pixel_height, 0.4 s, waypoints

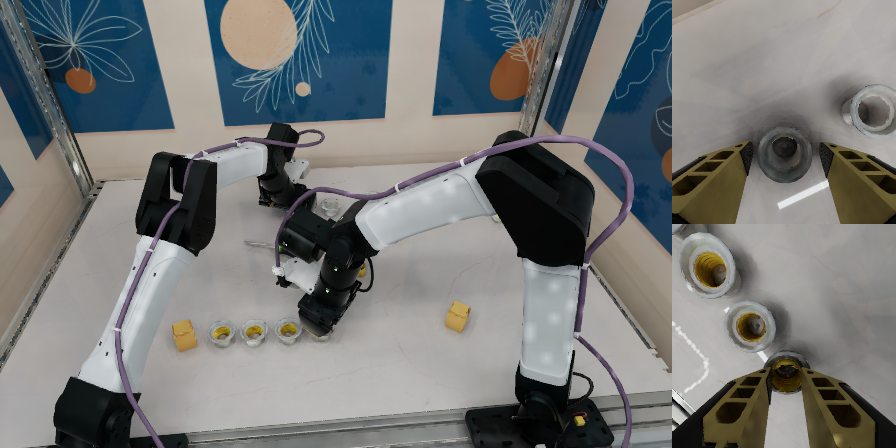R -28 636 504, -22 97 13, 49 0 87, 26. L -105 653 847, 16 87 46, 94 0 -34, 68. Camera 676, 0 64 77, 100 0 0

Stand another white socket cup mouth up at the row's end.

R321319045501500501515 L292207029501500500475
